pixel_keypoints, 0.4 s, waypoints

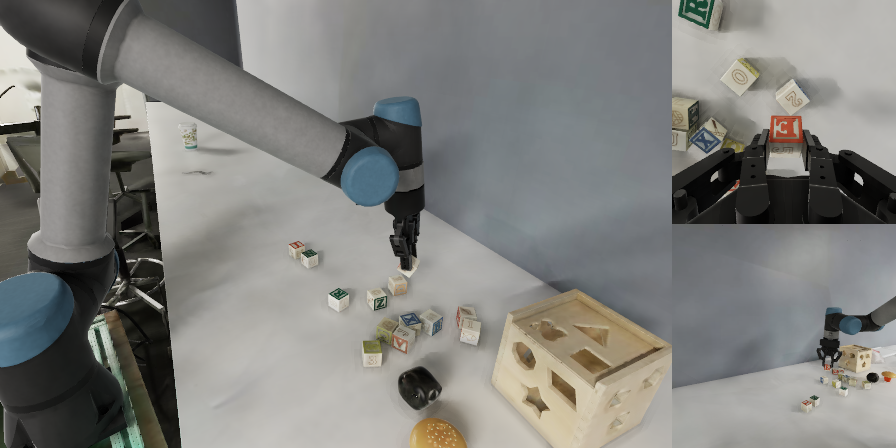R 144 65 753, 15 89 44, 41 -46 79, 28. Camera 495, 0 -89 -45

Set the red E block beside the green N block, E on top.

R583446458565528500569520470
